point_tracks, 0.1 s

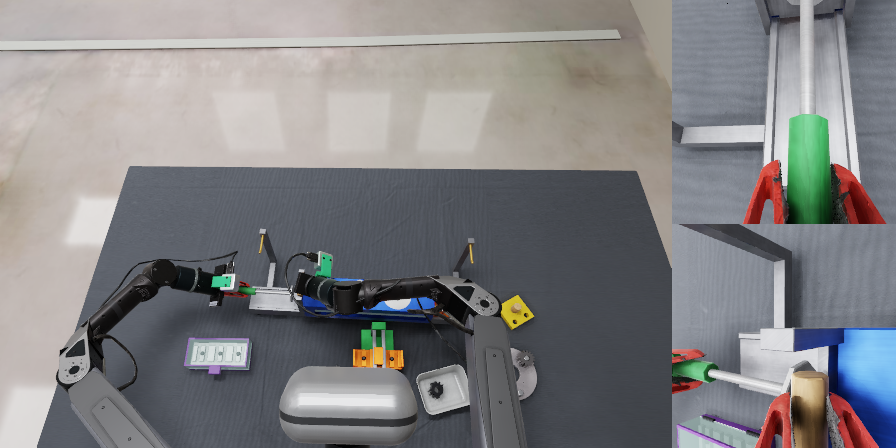R -86 162 1163, -47 0 88, 84 30 45, 17. L -253 181 1209, 75 27 61, -7 94 -33, 18. Camera 1261, -2 -48 -88
0: (323.7, 292.1, 1.057)
1: (296.9, 284.4, 1.154)
2: (309.1, 287.7, 1.171)
10: (202.1, 282.2, 1.136)
11: (242.1, 297.5, 1.203)
12: (244.1, 283.7, 1.215)

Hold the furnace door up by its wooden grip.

0: (323.5, 294.5, 1.061)
1: (294.5, 286.5, 1.156)
2: (312.1, 291.1, 1.179)
10: (195.7, 282.1, 1.132)
11: (236.1, 294.0, 1.205)
12: (237.1, 286.8, 1.212)
